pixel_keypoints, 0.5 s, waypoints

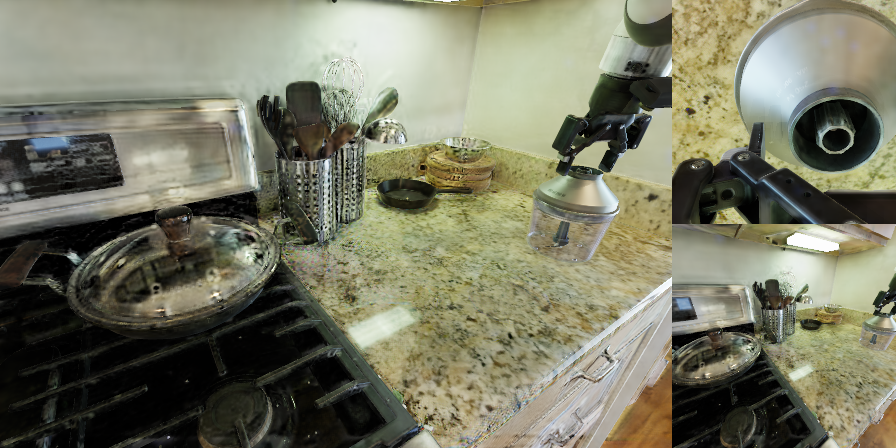R 452 -95 604, -1 82 58, -99 9 -13, 85. Camera 355, 0 -89 -46

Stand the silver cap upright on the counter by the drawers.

R778322496755422488736424503
